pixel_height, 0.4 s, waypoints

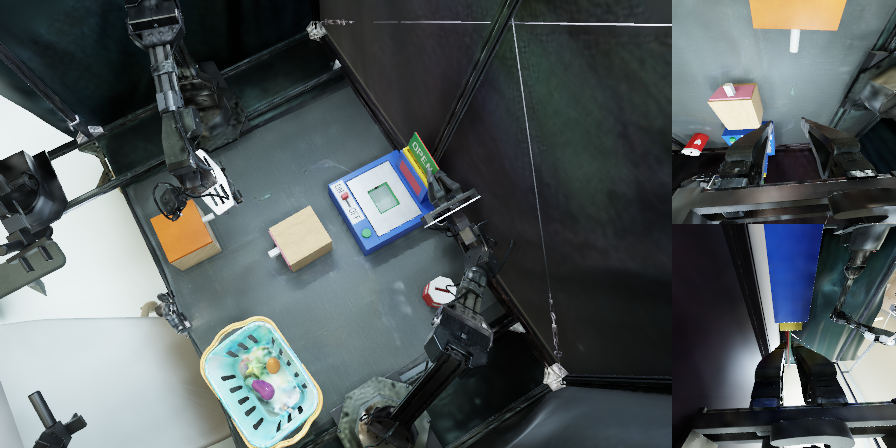R 226 971 433, -49 -15 86, -87 -1 -50, 4. L -233 992 388, 18 98 12, -54 0 84, 44. Camera 1193, 0 95 30, 100 0 0

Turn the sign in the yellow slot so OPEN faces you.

R432173213499501500496 L234192202500500500501
